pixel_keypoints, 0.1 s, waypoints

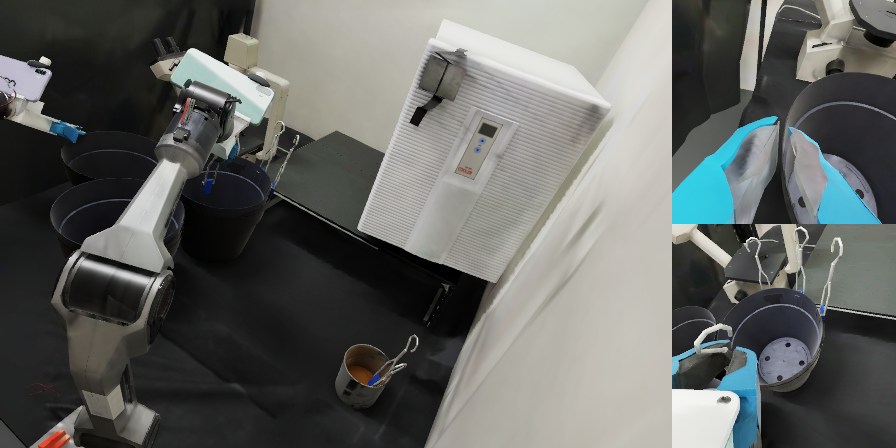R -230 -138 875, -14 0 99, 90 42 13, 5. L -613 -220 1090, 24 2 97, 94 26 -24, 1. Camera 775, 28 -79 -55

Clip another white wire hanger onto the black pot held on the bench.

R350356532352365525361372527 L203345500249364501244363499
